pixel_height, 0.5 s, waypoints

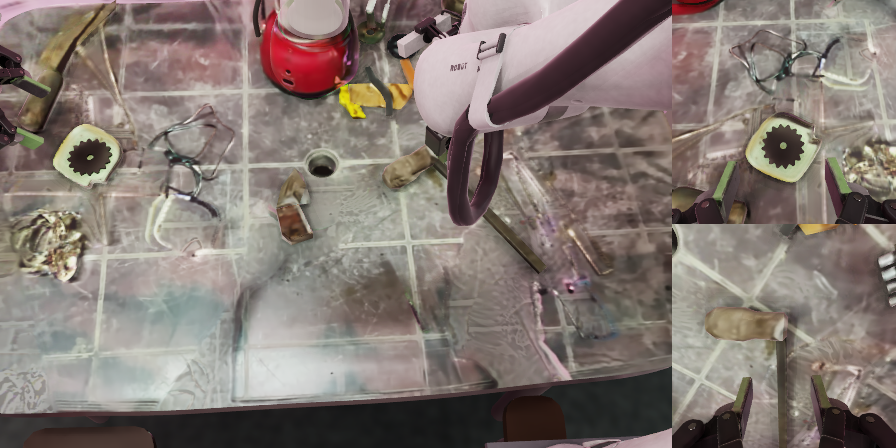R 197 759 488, -2 100 1, 76 1 65, 55. L -378 740 502, 61 79 6, 8 1 -100, 78. Camera 854, 3 90 42, 100 -4 0

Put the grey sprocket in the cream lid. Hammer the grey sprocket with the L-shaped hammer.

R462146101499500498501 L045117115499498497499
